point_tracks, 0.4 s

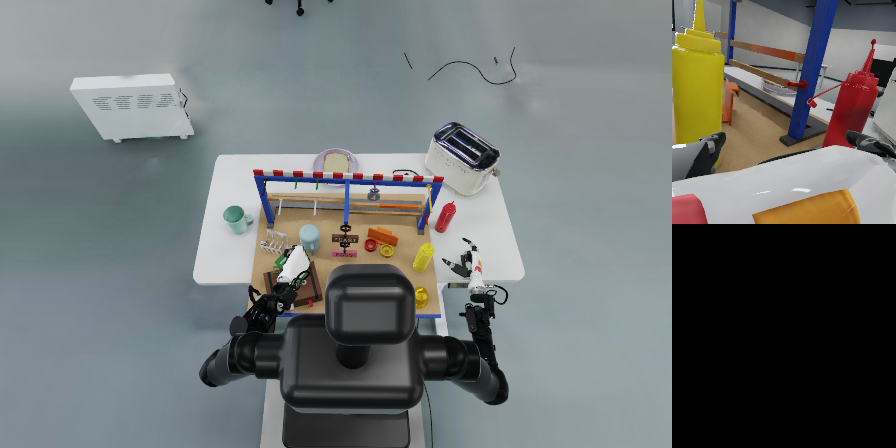R 424 91 1337, -71 -63 32, 70 -69 19, 95, tips -47 91 189, -47 207 191, -51 123 149, -71 125 142, -93 128 136. L -161 144 1270, -36 20 91, 58 -72 38, 46, tips -1 128 173, 3 197 184, 17 140 131, 32 150 122, 53 158 115. Camera 1299, 0 -51 -86
0: (481.6, 271.7, 1.299)
1: (443.5, 260.6, 1.326)
2: (463.9, 238.2, 1.348)
3: (-0.047, 0.091, 0.189)
4: (-0.047, 0.207, 0.191)
5: (-0.051, 0.123, 0.149)
6: (-0.071, 0.125, 0.142)
7: (-0.093, 0.128, 0.136)
10: (298.3, 262.7, 1.161)
11: (294.9, 259.0, 1.283)
12: (282.8, 273.6, 1.257)
13: (-0.001, 0.128, 0.173)
14: (0.003, 0.197, 0.184)
15: (0.017, 0.140, 0.131)
16: (0.032, 0.150, 0.122)
17: (0.053, 0.158, 0.115)

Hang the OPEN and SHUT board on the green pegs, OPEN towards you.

10: (302.2, 264.1, 1.162)
11: (291.6, 257.8, 1.273)
12: (287.1, 261.4, 1.266)
